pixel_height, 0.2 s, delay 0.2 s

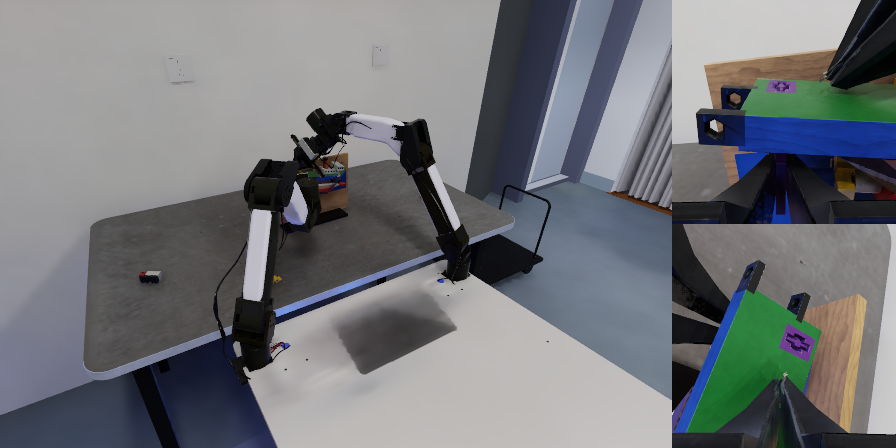R -147 449 1133, -75 66 -4, -58 -62 52, 0. L -174 493 1103, -56 -2 83, 82 10 56, 5. Camera 666, 0 49 87, 100 0 0

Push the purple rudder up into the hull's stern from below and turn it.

R290173213500500500500 L282188173500500500495
